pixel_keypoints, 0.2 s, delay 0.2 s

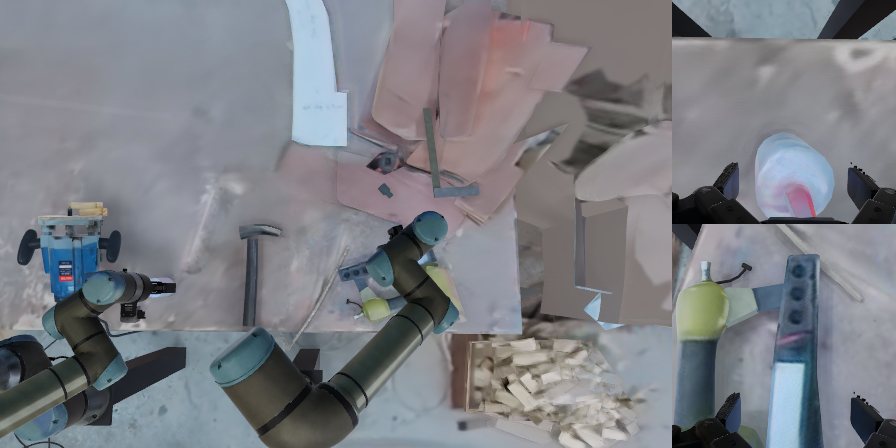R 171 98 1293, -12 29 95, -30 -92 24, 87. L -520 184 1319, 0 14 99, -100 -1 0, 87. Camera 1397, 0 -14 -99

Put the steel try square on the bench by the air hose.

R571537500567581499554524501 L283591426287591433323591433
